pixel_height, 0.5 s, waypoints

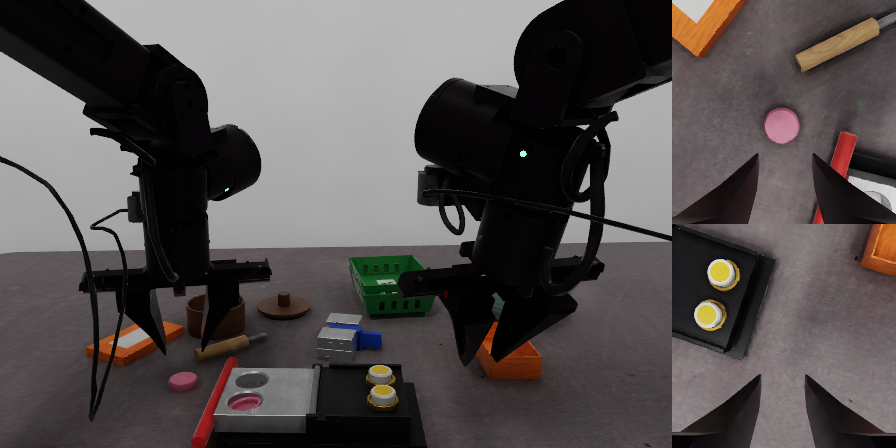R 121 214 445, -11 95 30, 95 2 30, 28. L -152 251 542, -6 97 23, 97 1 23, 34. Camera 307, 0 23 97, 100 0 0

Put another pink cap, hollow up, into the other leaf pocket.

R459314118511485525501 L183367022503499500501
